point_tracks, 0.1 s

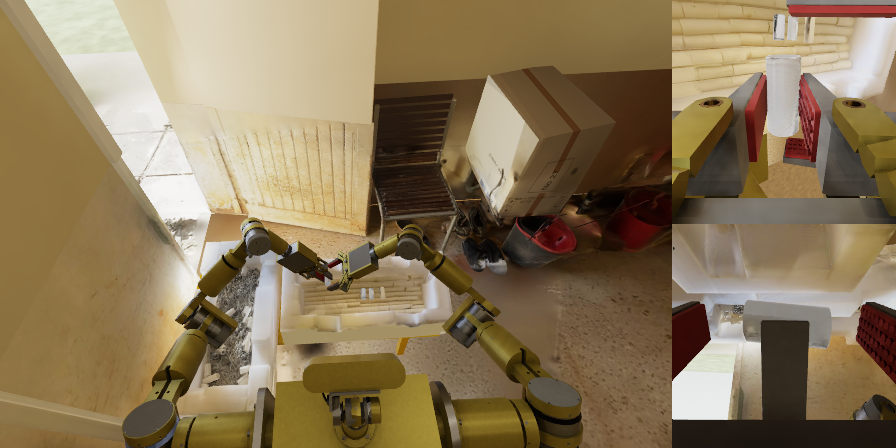R -25 188 1206, -73 45 51, 4 78 -63, 83. L -35 184 1198, 59 50 64, 81 -40 -43, 19. Camera 1328, -3 -63 -77
0: (354.8, 264.4, 1.144)
1: (328.4, 265.3, 1.238)
2: (329.1, 290.9, 1.174)
10: (303.7, 262.3, 1.121)
11: (330.4, 275.1, 1.190)
12: (321.5, 278.8, 1.206)

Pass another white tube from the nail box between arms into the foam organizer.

0: (354.8, 264.4, 1.144)
1: (328.4, 265.3, 1.238)
2: (329.1, 291.0, 1.174)
10: (303.7, 262.2, 1.121)
11: (328.9, 275.6, 1.193)
12: (323.0, 278.1, 1.204)
